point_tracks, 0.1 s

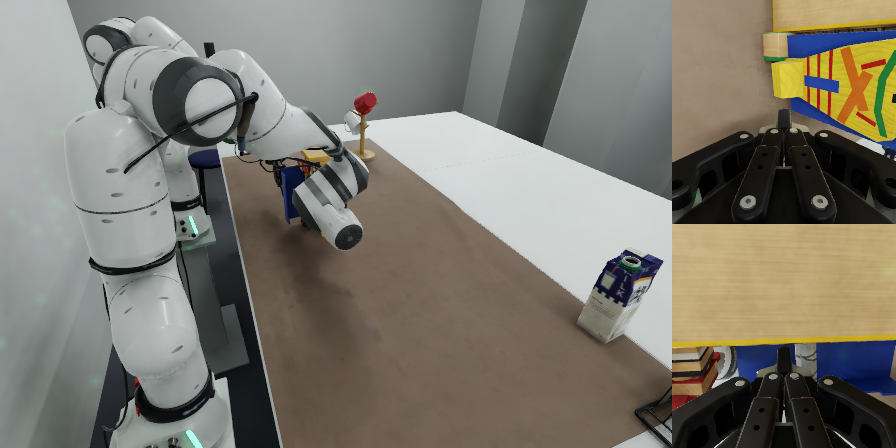R -87 -111 1084, -33 -42 85, 3 89 46, 0. L -171 -104 1212, 28 96 -10, 25 -17 -95, 0. Camera 647, 0 -85 -53
0: (318.8, 201.6, 0.983)
1: (307.0, 183.8, 1.079)
2: (307.4, 190.0, 1.089)
10: (275.9, 159.5, 1.224)
11: (285.6, 192.2, 1.203)
12: (284.9, 193.7, 1.222)

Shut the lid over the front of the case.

0: (318.7, 209.7, 0.995)
1: (307.1, 191.3, 1.092)
2: (307.5, 197.4, 1.101)
10: (275.8, 159.5, 1.224)
11: (285.5, 192.2, 1.203)
12: (284.8, 193.7, 1.222)
